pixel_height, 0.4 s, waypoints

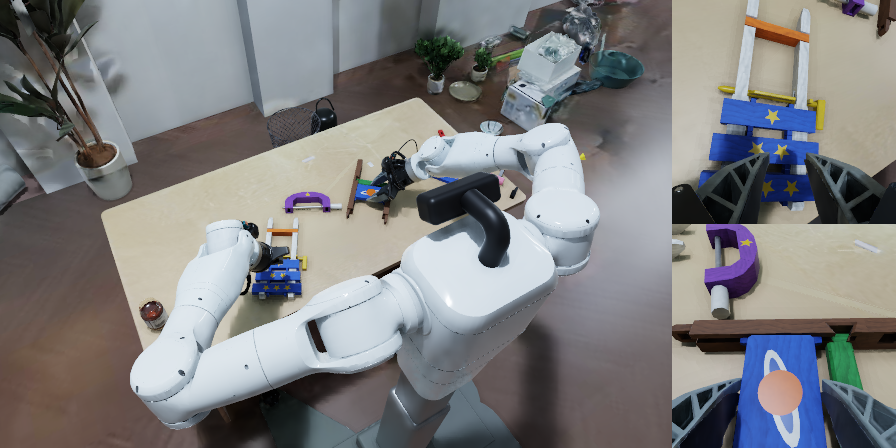R 117 1067 973, -70 70 14, 20 0 98, 54. L -159 997 664, 25 87 43, 95 -31 8, 24. Camera 1099, 0 78 62, 100 0 0

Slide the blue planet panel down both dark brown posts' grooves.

R373189033500500500490 L273263102500500500499
